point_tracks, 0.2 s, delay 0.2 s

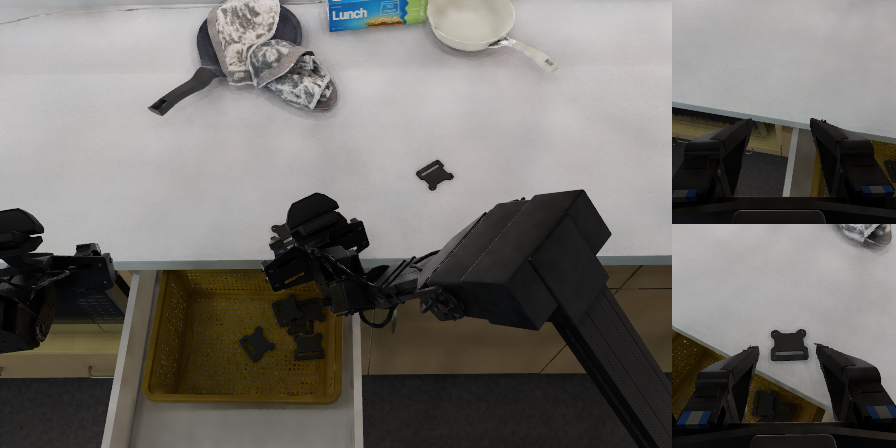R -61 12 907, -38 -37 85, 88 -42 21, 60. L -363 42 830, -12 -36 92, 98 -16 7, 59. Camera 845, -2 -50 -87
0: (324.3, 266.5, 0.805)
1: (271.6, 243.5, 0.899)
2: (319.0, 221.1, 0.915)
10: (44.4, 295.7, 0.719)
11: (101.7, 249.9, 0.832)
12: (43.8, 259.3, 0.827)

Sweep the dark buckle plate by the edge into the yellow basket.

0: (323.5, 263.8, 0.804)
1: (270.9, 240.5, 0.898)
2: (318.6, 218.4, 0.915)
10: (44.3, 295.6, 0.719)
11: (101.7, 249.8, 0.832)
12: (43.4, 259.3, 0.827)
